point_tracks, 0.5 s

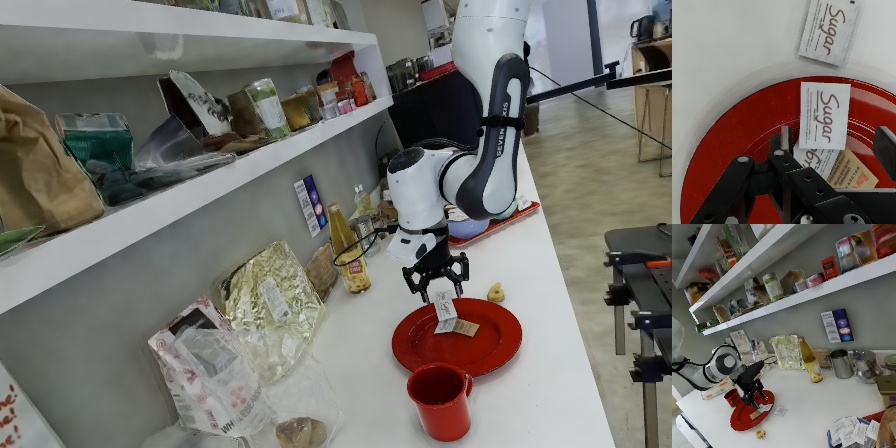R 237 160 827, 33 81 48, 94 -27 -19, 60. Camera 525, -31 -90 -29
0: (431.6, 254.4, 0.769)
1: (424.7, 300.1, 0.835)
2: (460.6, 291.8, 0.820)

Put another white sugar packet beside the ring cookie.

0: (431.0, 256.7, 0.771)
1: (424.1, 302.3, 0.836)
2: (460.1, 294.0, 0.821)
